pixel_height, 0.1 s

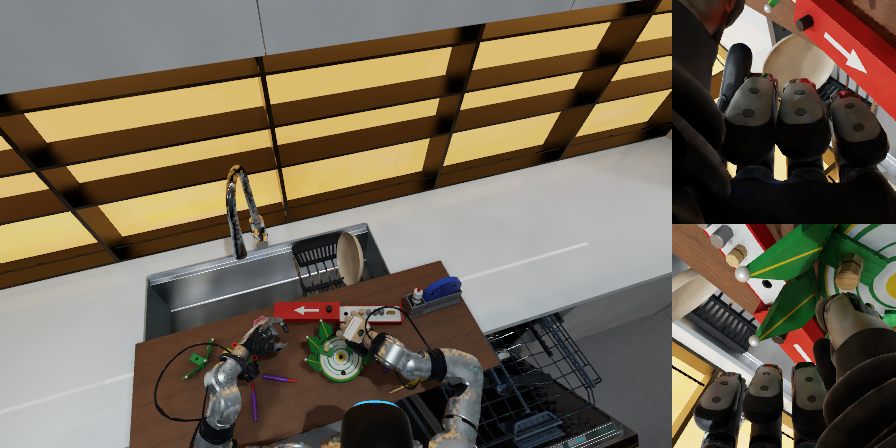R 37 887 335, 2 99 11, 82 5 -58, 18, tips 14 -91 142, 11 -120 141, 12 -90 92, 28 -90 92, 44 -95 87. L -130 824 314, 84 54 -1, -2 5 100, 22, tips -7 96 134, -8 129 134, 0 97 84, 14 99 85, 28 102 82. Camera 1038, -1 78 63, 100 1 0

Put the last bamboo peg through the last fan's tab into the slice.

R354338153500501500504t500500500i500500500m500500500 L269343204504489503504t500501500i500499500
